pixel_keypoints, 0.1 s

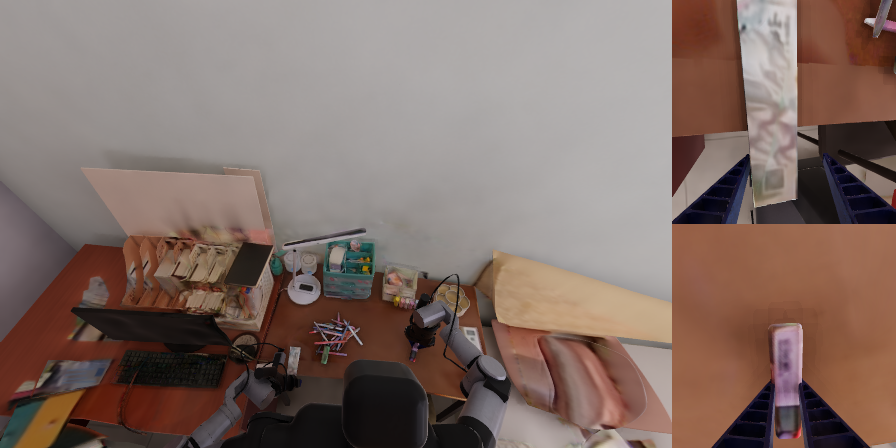R 347 536 1235, -1 68 73, 92 29 -26, 22. L -179 652 1172, 32 35 88, 95 -16 -28, 66. Camera 1300, 1 -68 -73

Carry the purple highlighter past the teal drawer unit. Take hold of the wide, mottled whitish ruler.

R587668509578682506582685511 L438741510466733501446735510
